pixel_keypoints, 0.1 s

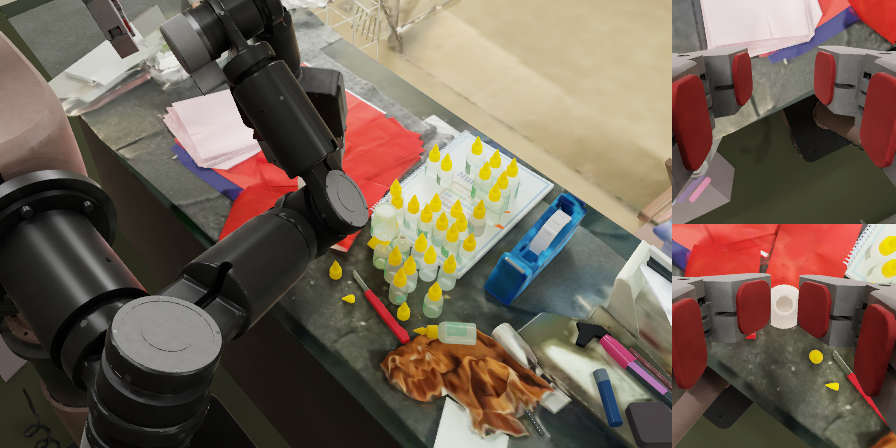R -43 -91 1148, 9 37 92, 98 15 -15, 15. L -373 -323 1260, 31 67 67, 28 61 -74, 52. Camera 986, 0 -65 -76

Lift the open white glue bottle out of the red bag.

R463405515461454513479456515 L257145501293244503290220500
